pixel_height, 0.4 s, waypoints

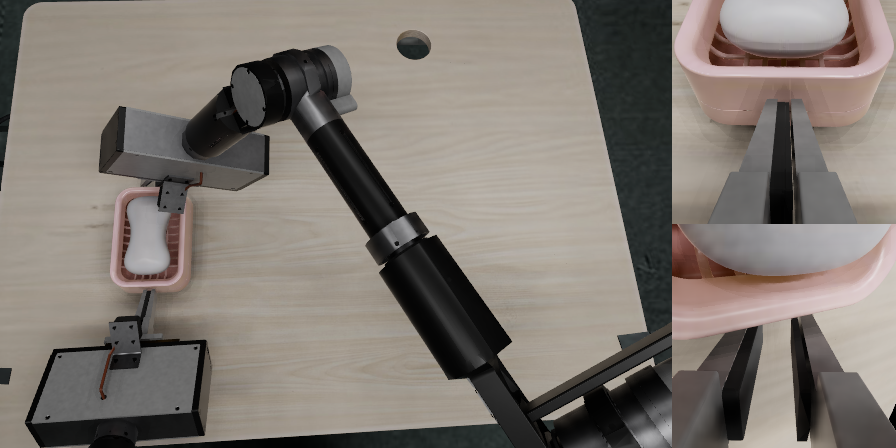R -193 644 257, -51 86 9, -86 -50 -7, 10. L -185 648 109, -6 55 83, 100 0 7, 0. Camera 679, 4 95 30, 100 -5 0

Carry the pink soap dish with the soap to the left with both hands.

R153184024499500500501 L149304022501499500500
